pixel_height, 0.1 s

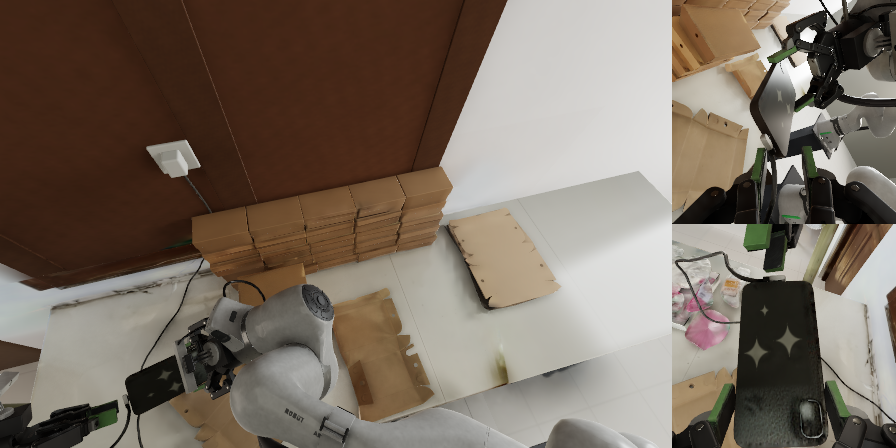R -292 694 81, -78 59 -22, -43 -25 86, 75. L -406 654 1, 84 41 37, 53 -77 -35, 29. Camera 1060, 0 86 52, 100 0 0

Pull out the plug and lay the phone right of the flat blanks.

R192367367500500500460 L104410403491489481501
